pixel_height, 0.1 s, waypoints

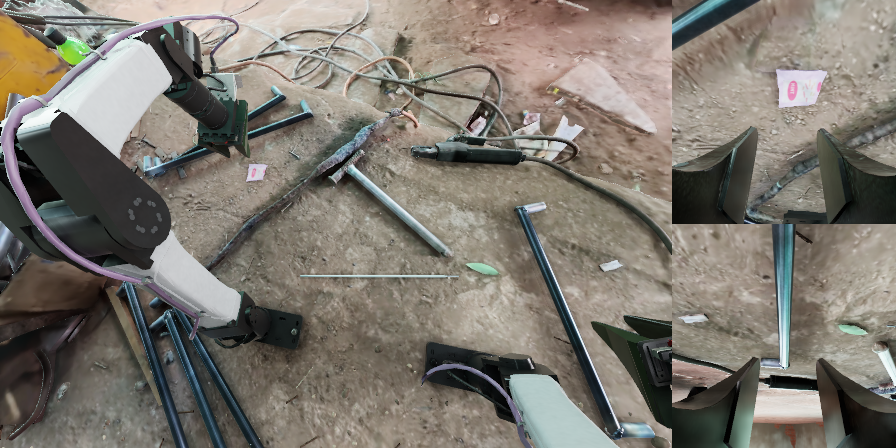R 384 433 -45, -5 98 20, -99 -1 -17, 46. L -291 456 337, 0 98 21, 99 2 -10, 48. Camera 551, -11 95 30, 99 11 0

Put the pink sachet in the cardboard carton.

R620329118499500500501 L245155080497502498501
